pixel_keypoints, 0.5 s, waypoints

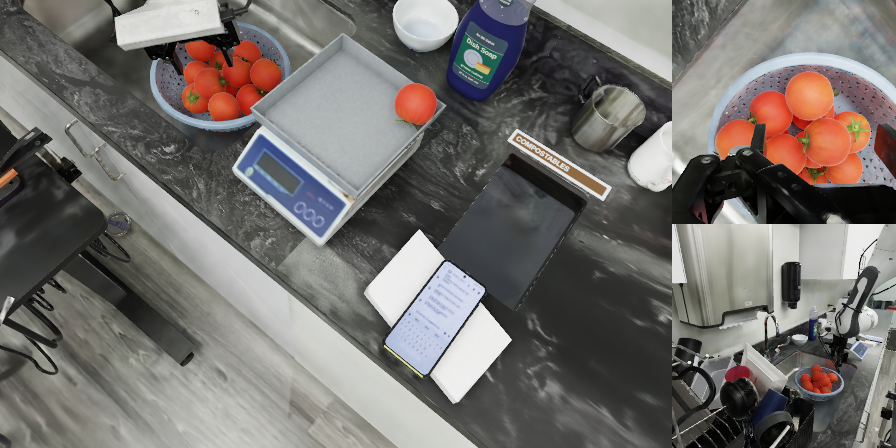R -215 -260 791, 10 40 91, -99 16 4, 79. Camera 672, 6 -41 -91

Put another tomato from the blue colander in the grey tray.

R360245612411309597360321599
